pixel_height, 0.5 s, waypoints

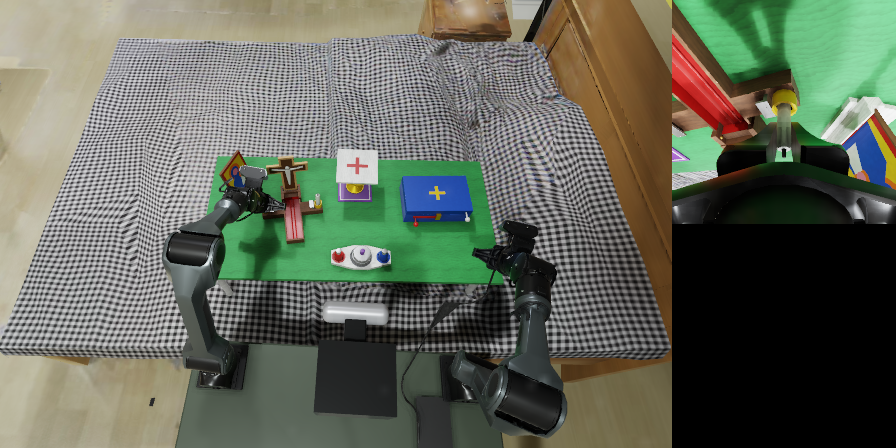R 422 890 387, 16 85 50, -95 0 32, 29. L -200 1004 608, 9 87 48, -98 -1 19, 12. Camera 1347, 1 88 47, 100 -2 0

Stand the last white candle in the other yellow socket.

R501258457500500499501 L263203351500500500515
